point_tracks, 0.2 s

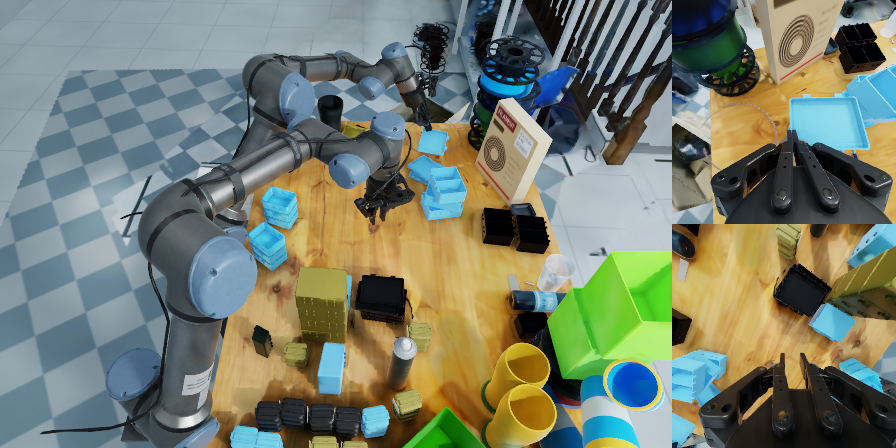R 110 -16 1204, 0 64 77, -92 31 -26, 25. L 327 -342 1598, 49 66 57, -28 73 -62, 2. Camera 1159, 0 -64 -77
0: (380.9, 186.1, 1.112)
1: (384.7, 215.4, 1.210)
2: (369.8, 220.5, 1.198)
10: (415.3, 99.8, 1.530)
11: (427.8, 129.5, 1.591)
12: (428.8, 125.7, 1.605)

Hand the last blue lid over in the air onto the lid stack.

0: (380.9, 186.2, 1.112)
1: (384.6, 215.5, 1.210)
2: (369.9, 220.5, 1.198)
10: (411.6, 121.2, 1.596)
11: (423.7, 148.8, 1.658)
12: (424.6, 145.4, 1.671)
